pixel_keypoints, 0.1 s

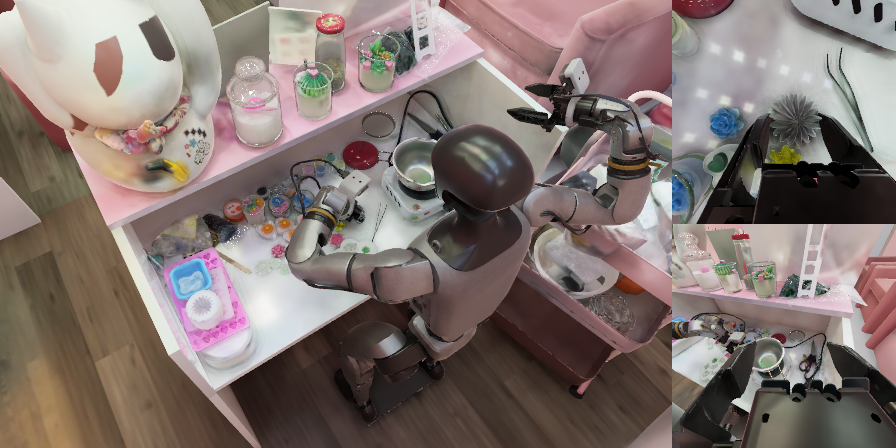R 367 -244 956, -78 -30 55, 59 -65 48, 82. L 42 -27 1193, 33 15 93, 76 54 -36, 51. Camera 1005, 1 -54 -84

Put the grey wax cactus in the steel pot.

R749331500 L501467495522486501512476489
